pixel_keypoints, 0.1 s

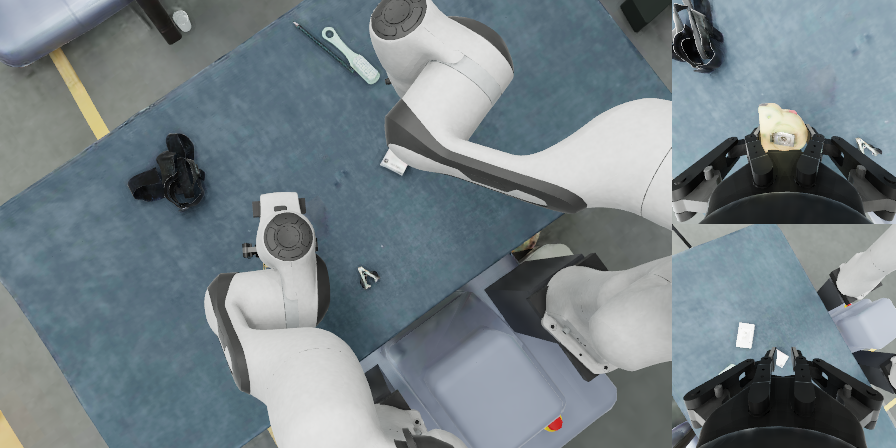R 176 -183 967, 32 19 93, 9 97 -23, 24. L -113 51 1116, -14 10 98, 99 -8 15, 61. Camera 1212, -1 -11 -99

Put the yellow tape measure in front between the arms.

R568298520587322515587362514 L472529491470535489449534491
